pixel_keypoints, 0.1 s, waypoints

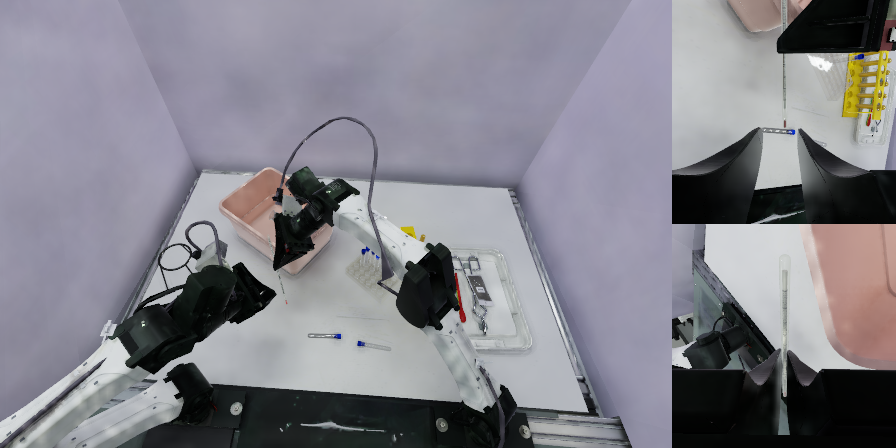R -137 90 795, -68 52 52, 66 12 75, 5. L -155 152 716, 29 -22 93, 80 -48 -36, 33. Camera 835, 0 -63 -78

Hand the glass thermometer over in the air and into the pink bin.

R473516492436553490442553484 L396646498438595496418612500
